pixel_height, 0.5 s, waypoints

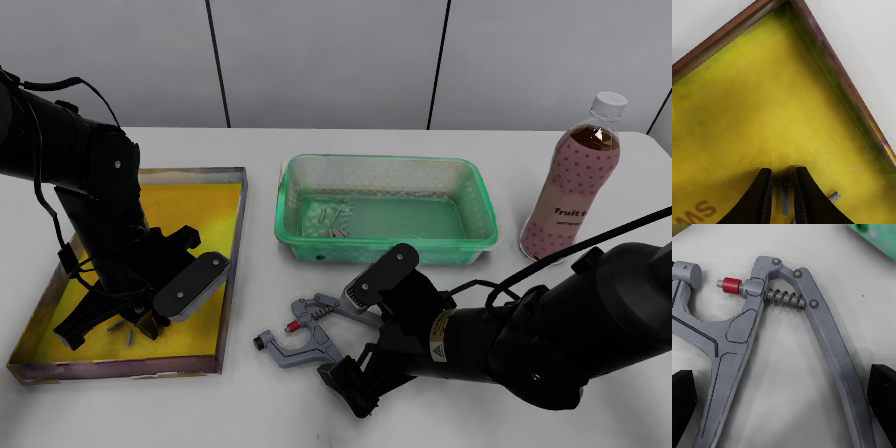R 33 428 272, -52 72 46, 67 1 74, 98. L -197 426 293, -1 100 -2, -51 -2 -86, 12. Camera 445, 1 68 73, 100 -1 0

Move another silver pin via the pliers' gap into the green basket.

R363344016500500500501 L151319022500499500499
